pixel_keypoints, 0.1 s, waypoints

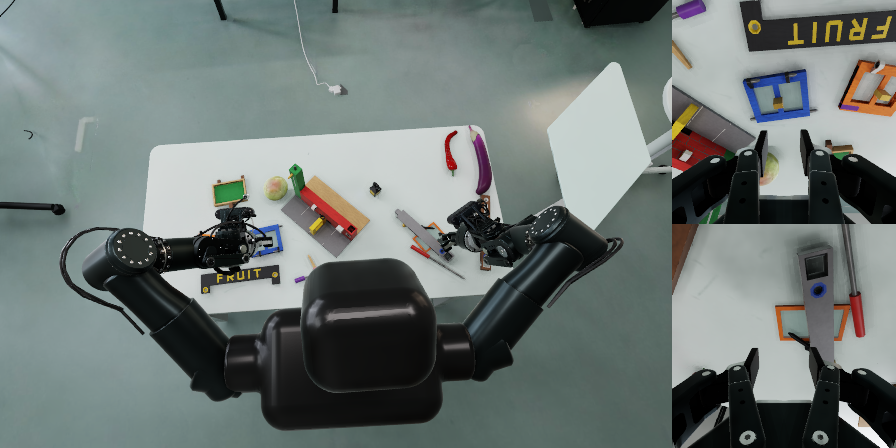R 342 21 1179, -18 -11 98, -83 55 -9, 51. L -236 51 1103, -2 -1 100, -100 6 -2, 32. Camera 1214, -1 -31 -95

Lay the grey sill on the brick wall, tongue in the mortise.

R624525502612500499593526499 L408530500409527500425526500
